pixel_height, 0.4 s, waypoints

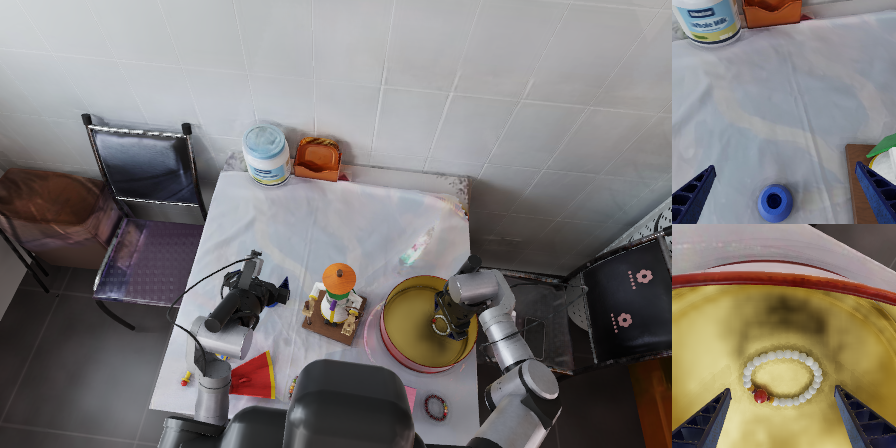R 352 1233 360, 0 100 0, 34 0 -94, 77. L -158 1042 434, 24 57 79, 96 0 -29, 103. Camera 1264, 2 87 49, 100 -2 0

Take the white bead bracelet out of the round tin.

R442324016500500500499
